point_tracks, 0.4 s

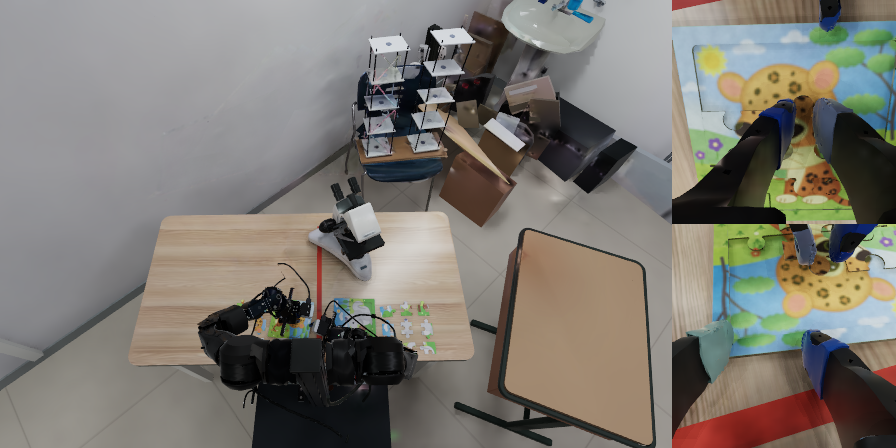R -97 381 1301, -84 4 54, 27 -83 48, 40. L -135 336 1308, 33 53 78, -16 85 -51, 11. Camera 1329, 1 -51 -86
0: (337.2, 336.7, 1.236)
1: (305.8, 340.7, 1.286)
2: (311.1, 324.1, 1.315)
10: (282.9, 306.9, 1.215)
11: (296.8, 323.2, 1.301)
12: (298.6, 314.7, 1.316)

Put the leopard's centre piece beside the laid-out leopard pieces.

0: (341.0, 340.0, 1.241)
1: (311.3, 345.5, 1.298)
2: (316.2, 328.9, 1.328)
10: (282.9, 306.3, 1.213)
11: (297.3, 321.8, 1.300)
12: (298.9, 314.7, 1.313)
